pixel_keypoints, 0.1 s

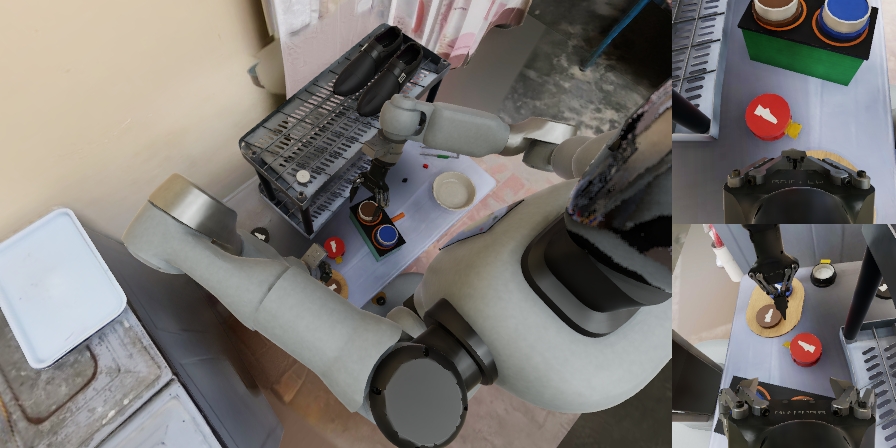R 74 -39 983, -28 73 63, -68 -61 41, 86. L -21 126 1042, 30 0 95, 73 64 -23, 0. Camera 1091, 0 -34 -94

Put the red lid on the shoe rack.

R540429503537494505514465501 L479568500496564500491557500
